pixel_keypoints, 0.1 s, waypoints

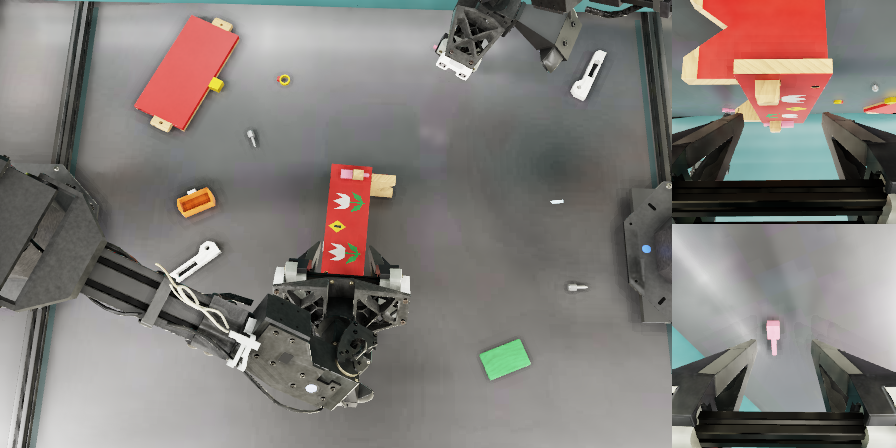R 176 -255 866, -13 18 97, -43 87 -22, 41. L 10 40 731, 6 -51 86, -100 -7 3, 60. Camera 812, -1 -25 -97

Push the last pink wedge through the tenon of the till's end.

R649178504627216504610270503 L503642501474544500541552501
